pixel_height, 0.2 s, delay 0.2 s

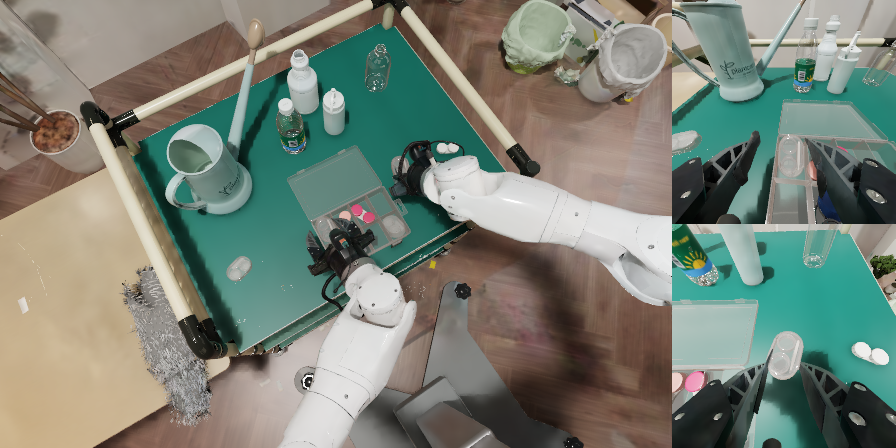R 149 885 388, -25 84 48, 89 1 45, 41. L -36 859 238, -43 56 70, 85 1 52, 58. Camera 940, -1 96 28, 100 1 0

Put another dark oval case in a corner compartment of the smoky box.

R388195092468468494459 L279252080499446496509
